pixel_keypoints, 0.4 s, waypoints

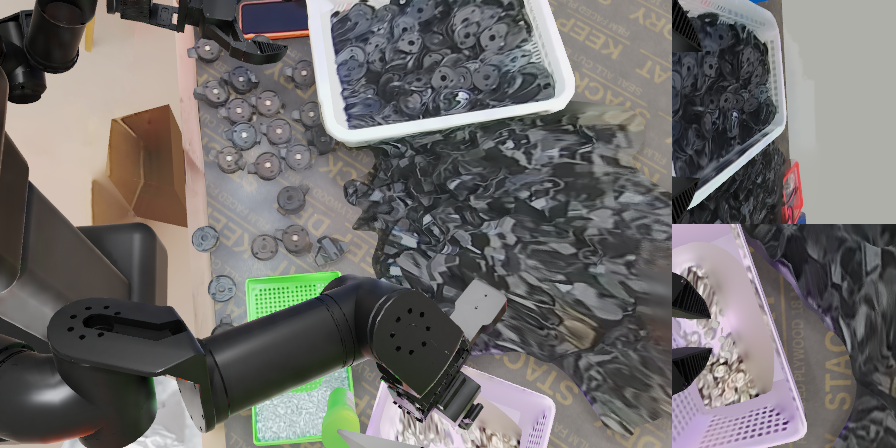R 157 251 942, 25 45 86, 76 45 -46, 24. L -55 -294 1034, 96 16 22, -7 93 -36, 94. Camera 1071, 0 -36 -93

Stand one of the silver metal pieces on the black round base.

R601764557601782550624805553
